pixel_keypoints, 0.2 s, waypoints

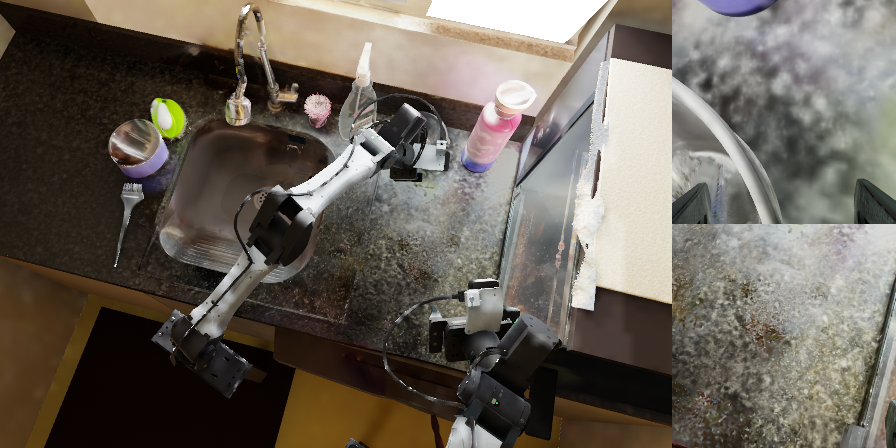R 217 147 873, -7 -43 90, 100 -9 3, 97. L 199 -147 1200, 57 4 82, -7 100 1, 62. Camera 1118, 0 -33 -94

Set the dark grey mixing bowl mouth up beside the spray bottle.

R649698500591634500662623500 L561391485586429485589371483
